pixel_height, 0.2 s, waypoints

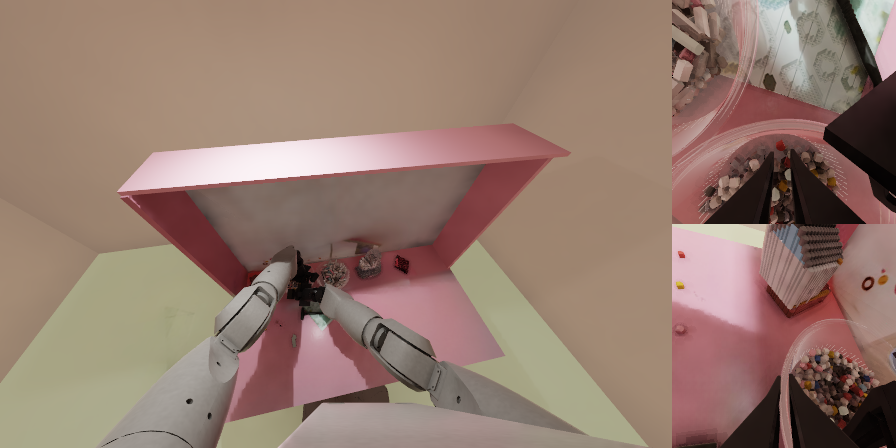R -214 939 353, -79 57 22, 2 -33 94, 7. L -161 958 417, 23 94 -25, -48 -12 -87, 15. Base. Camera 1003, 0 75 66, 100 0 0

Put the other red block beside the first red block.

R294294064500500500495 L306284041500500500506 B500500500
